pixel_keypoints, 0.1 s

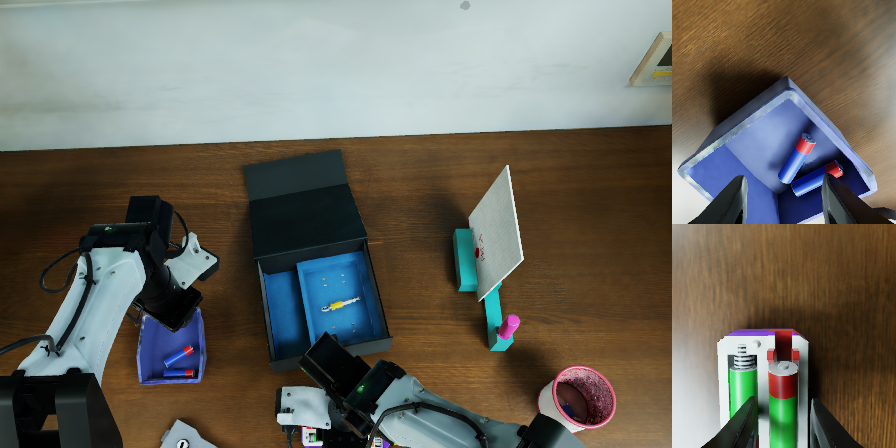R -14 308 861, -31 47 83, 0 -87 49, 25. L -254 144 883, 2 49 87, 85 45 -27, 34. Camera 941, -1 -47 -88

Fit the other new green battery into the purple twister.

R504773494483820496483771498 L319590500354646501330623499
